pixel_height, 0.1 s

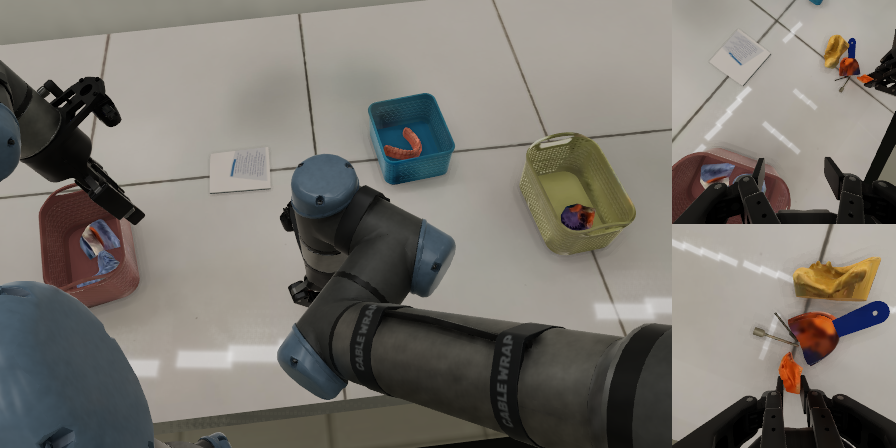R -34 816 371, 0 100 0, 92 0 38, 21. L -330 669 459, 31 95 0, 64 -21 -74, 68. Camera 855, -3 85 53, 100 4 0

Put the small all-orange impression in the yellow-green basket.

R347278098500490500479 L148198197501507490499
